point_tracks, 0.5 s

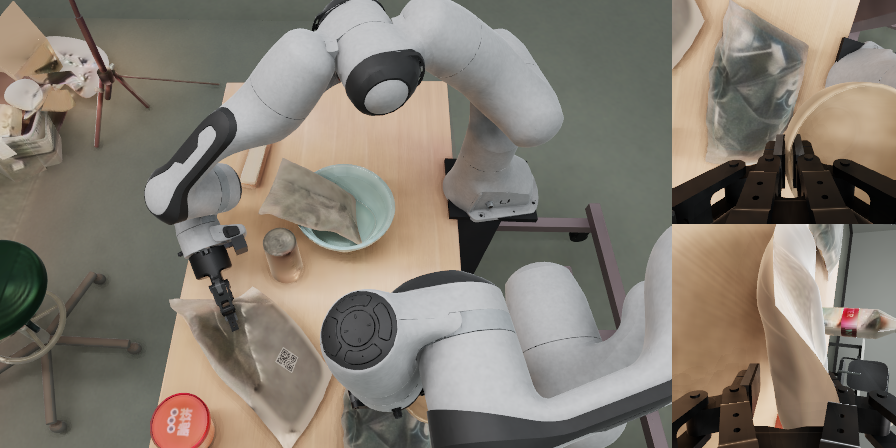R -200 198 1036, 37 92 -10, 15 -17 -97, 37. L 93 240 736, 22 45 86, 95 -31 -8, 5. Camera 1053, 0 -51 -86
0: (212.8, 267.8, 1.048)
1: (234.7, 324.3, 1.063)
2: (233.7, 324.9, 1.008)
10: (390.9, 378.0, 0.633)
11: (410.9, 392.9, 0.735)
12: (394.0, 397.9, 0.737)

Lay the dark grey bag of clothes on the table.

0: (203.6, 250.9, 1.079)
1: (225.0, 306.1, 1.103)
2: (223.3, 305.6, 1.033)
10: (390.8, 377.9, 0.633)
11: (409.3, 393.2, 0.736)
12: (395.6, 397.3, 0.737)
